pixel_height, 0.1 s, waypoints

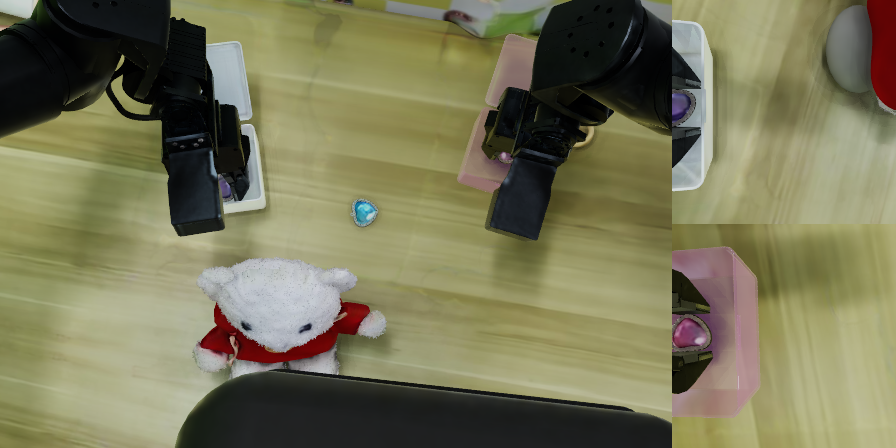R 204 897 225, 0 100 0, -95 0 31, 30. L -133 893 179, 5 94 -32, -99 1 -12, 30. Camera 920, 0 99 15, 100 0 0

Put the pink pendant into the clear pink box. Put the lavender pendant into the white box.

R512150021500502500489 L220192024500499501490
